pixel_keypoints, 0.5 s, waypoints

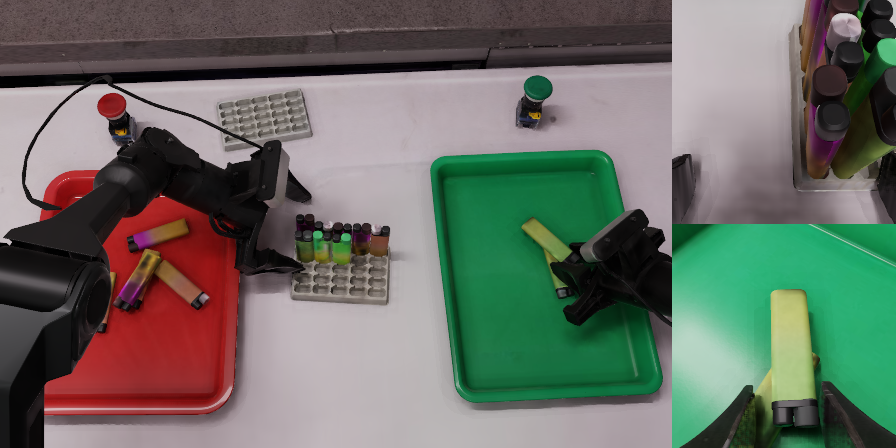R 290 44 917, -50 -19 85, 75 -59 31, 34. L -50 9 939, 71 37 60, -7 88 -46, 100. Camera 871, 0 -43 -90

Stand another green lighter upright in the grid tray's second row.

R814584497718569500745529499 L386456501455580501465451503
